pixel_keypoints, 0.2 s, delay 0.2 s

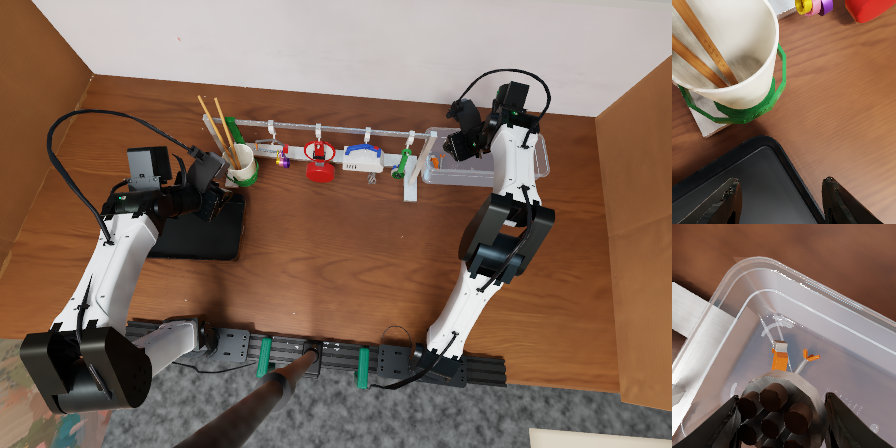R 301 -203 871, -23 -12 97, 90 -41 16, 35. L -257 -74 764, 36 -23 91, 83 53 -19, 36. Camera 871, 1 -34 -94

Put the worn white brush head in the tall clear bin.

R646374500602392497629373502 L347464500396460501379443499
